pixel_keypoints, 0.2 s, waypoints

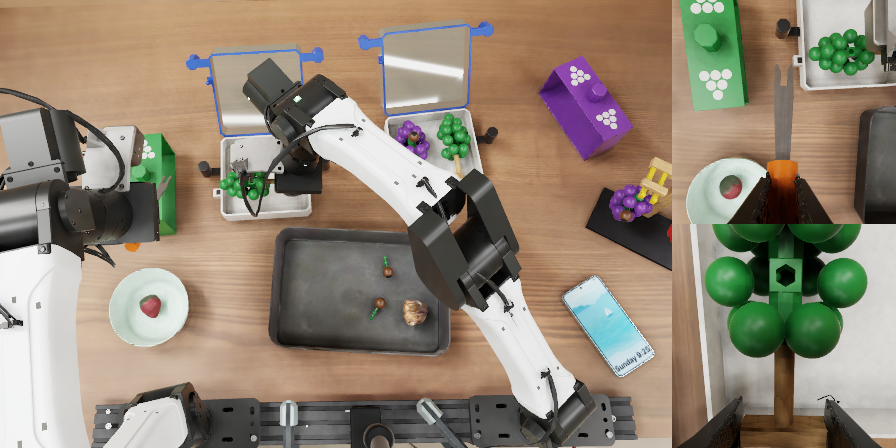R -71 -70 904, -19 30 93, -6 -95 29, 36. L -239 -16 710, 12 -7 99, 99 -4 -12, 15. Camera 902, -1 -30 -95

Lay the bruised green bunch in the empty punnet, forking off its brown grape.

R468397516461467514459423513 L258488500317480501302481499
